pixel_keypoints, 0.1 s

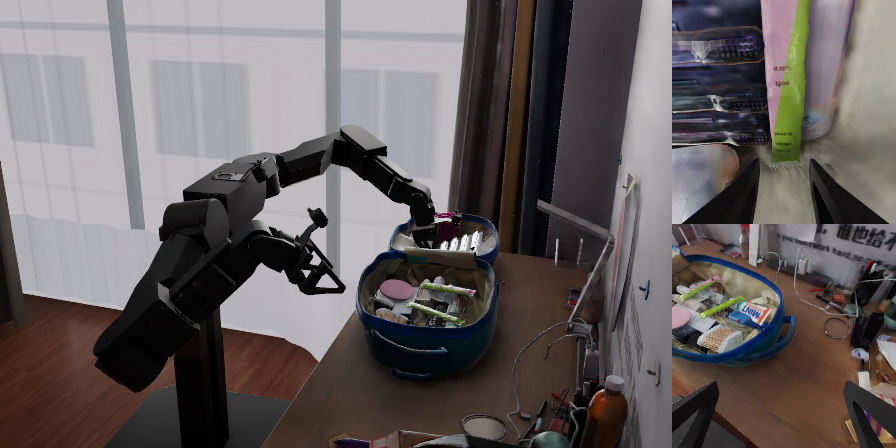R -6 102 1349, 82 43 37, 24 33 -91, 99. L 274 82 2016, 23 94 26, -27 31 -91, 38. Base. Camera 827, 0 -94 -34

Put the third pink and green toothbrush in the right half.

R444540500490562498504597502 L587486501593551499597538502
